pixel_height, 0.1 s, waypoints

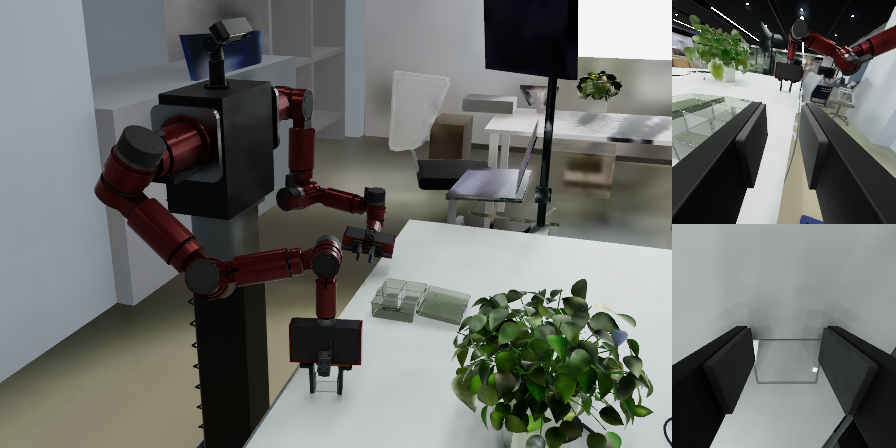R -20 842 1303, 0 100 -6, -100 1 10, 47. L 80 769 1846, -16 0 -99, -98 -13 16, 24. Camera 866, 0 34 94, 100 0 0

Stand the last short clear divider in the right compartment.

R331364048497480488499 L361259103505499532501
